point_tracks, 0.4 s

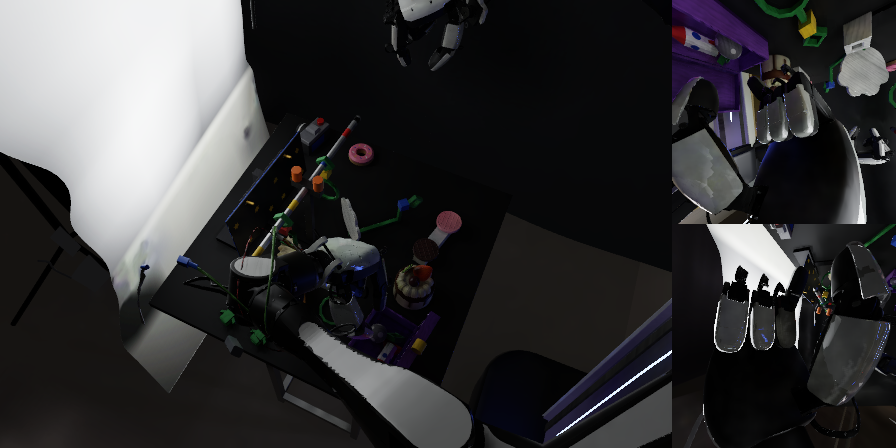R 145 -282 930, -12 91 39, 98 17 -10, 30, tips 36 99 71, 38 44 76, 22 74 7, 37 72 -7, 50 71 -23. L 54 142 816, 61 74 27, 41 -60 69, 38, tips 24 -102 79, 24 -39 81, 19 -76 9, 34 -74 0, 49 -77 -18. Camera 832, 0 -54 -84
0: (432.8, -13.7, 0.884)
1: (405.6, 59.6, 0.933)
2: (434.4, 63.5, 0.928)
3: (0.036, 0.099, 0.071)
4: (0.038, 0.044, 0.076)
5: (0.022, 0.074, 0.007)
6: (0.037, 0.072, -0.007)
7: (0.050, 0.071, -0.023)
10: (322.2, 260.7, 0.783)
11: (378.1, 304.3, 0.836)
12: (364.0, 331.7, 0.796)
13: (0.024, -0.102, 0.079)
14: (0.024, -0.039, 0.081)
15: (0.019, -0.076, 0.009)
16: (0.034, -0.074, 0.000)
17: (0.049, -0.077, -0.018)

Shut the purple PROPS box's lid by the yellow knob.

0: (432.8, -13.7, 0.884)
1: (404.3, 59.4, 0.933)
2: (435.8, 63.7, 0.928)
3: (0.036, 0.098, 0.071)
10: (348.7, 261.9, 0.702)
11: (400.2, 307.8, 0.769)
12: (383.0, 338.5, 0.737)
14: (0.024, -0.039, 0.080)
